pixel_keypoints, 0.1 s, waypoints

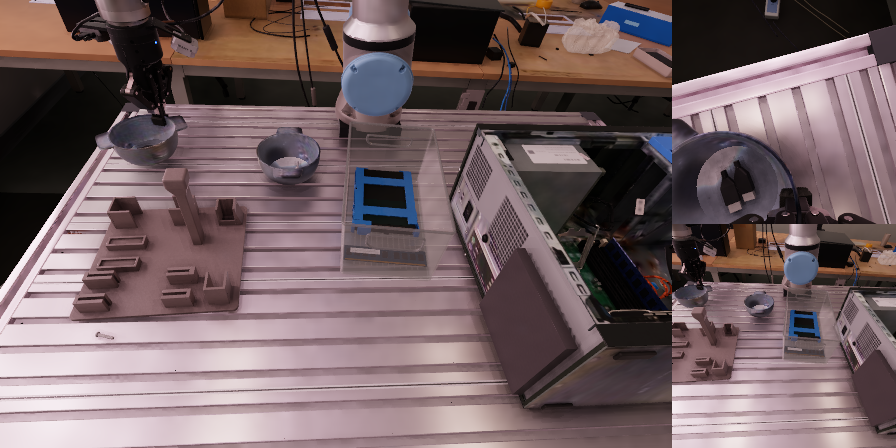R -352 -214 729, -5 71 70, 22 -68 70, 6. Camera 466, 5 -68 -73

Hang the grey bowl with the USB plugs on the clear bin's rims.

R332229413347335425353328421
